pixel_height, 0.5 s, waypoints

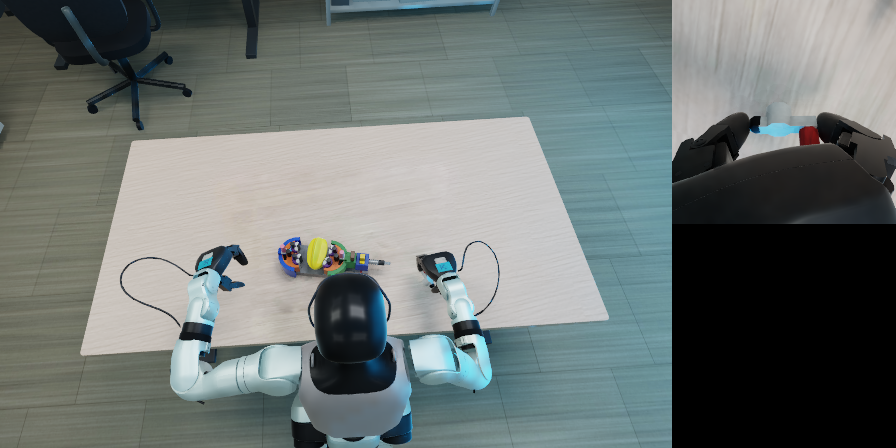R 237 1045 381, -7 100 -2, -43 -1 90, 54, tips -14 49 128, -14 113 126, -47 42 56. L -263 931 360, 50 87 -1, 2 0 100, 46, tips 13 52 127, 14 107 131, 46 40 54. Camera 1105, -2 88 47, 100 2 0

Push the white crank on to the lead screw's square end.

R414271062465541547486i500500500m500500500 L242273174500500500507t500501500i500499500
